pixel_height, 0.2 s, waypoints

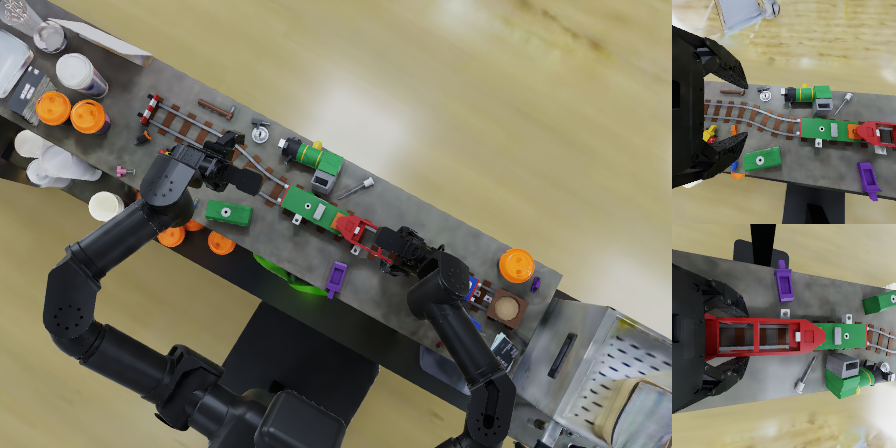R 141 1388 41, -29 94 15, 46 0 89, 68. L -244 1250 248, 14 97 21, -38 25 -89, 82. Camera 1438, 0 100 8, 100 0 0

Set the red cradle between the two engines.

R389248044496499493459 L236160189500500500499
